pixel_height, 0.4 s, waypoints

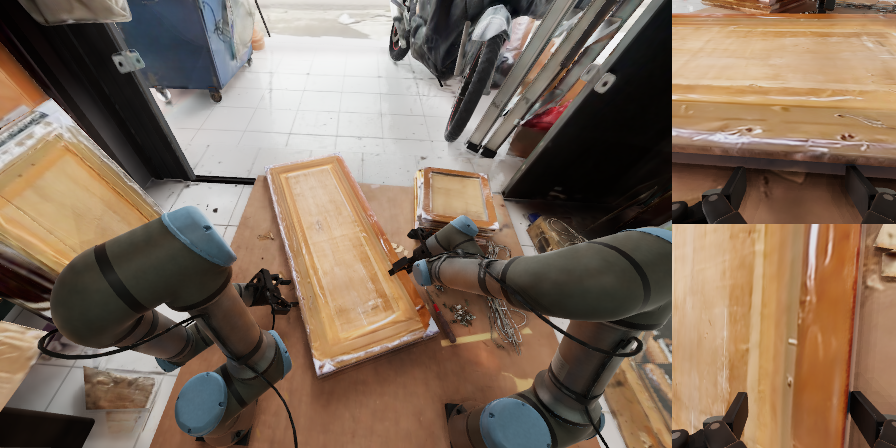R 233 914 510, -56 82 -6, 77 55 33, 87. L -148 936 442, 75 59 31, 39 -1 -92, 87. Camera 954, 0 77 63, 100 0 0

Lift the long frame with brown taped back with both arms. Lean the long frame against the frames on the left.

R398270065499500501501 L294292030481500487499
